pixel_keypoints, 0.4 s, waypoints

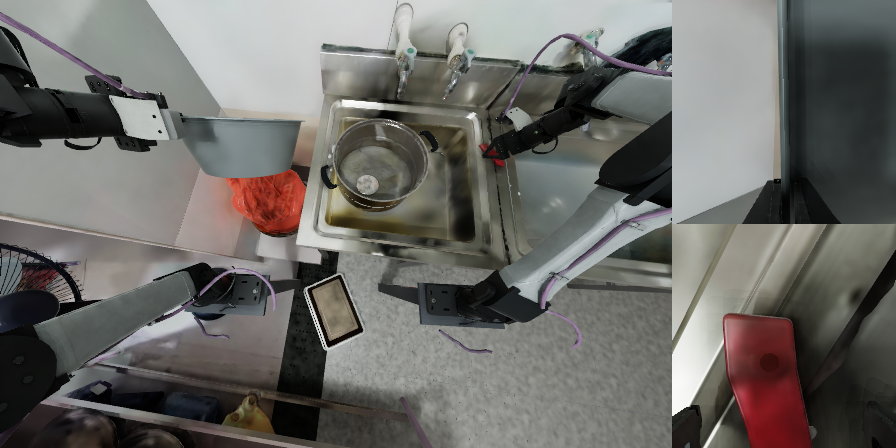R 511 -233 599, -11 5 99, 91 -39 12, 67. L -313 -207 364, 37 -44 82, -3 88 48, 5. Camera 542, -1 -27 -96

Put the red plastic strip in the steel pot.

R700364513647399512667387509 L249338501342350497338333504
